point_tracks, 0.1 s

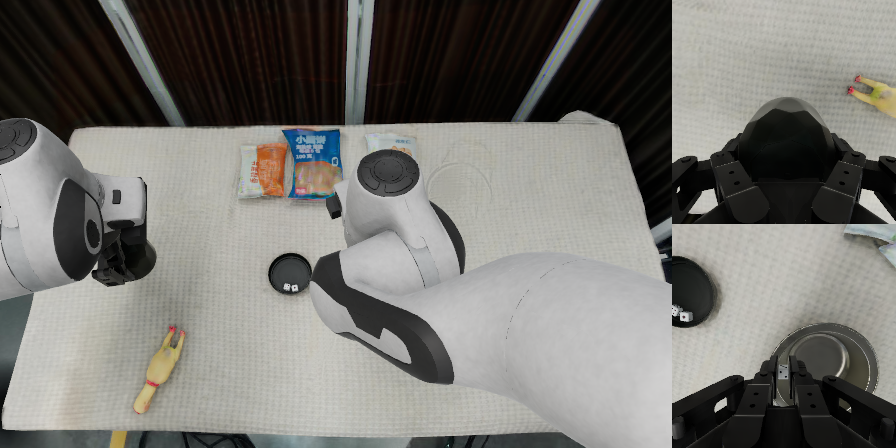R 53 78 829, -1 41 91, 93 -33 16, 10. L -343 49 788, -1 41 91, 15 90 -40, 67. Camera 883, 1 -40 -92
0: (372.6, 242.7, 0.720)
1: (359.0, 271.9, 0.827)
2: (374.7, 266.1, 0.832)
10: (93.6, 224.0, 0.679)
11: (126.0, 279.3, 0.770)
12: (127.2, 229.7, 0.806)

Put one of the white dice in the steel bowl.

0: (399.7, 255.7, 0.724)
1: (384.8, 280.4, 0.833)
2: (395.9, 277.8, 0.835)
10: (93.7, 224.1, 0.679)
11: (126.2, 275.1, 0.773)
12: (127.2, 233.7, 0.803)
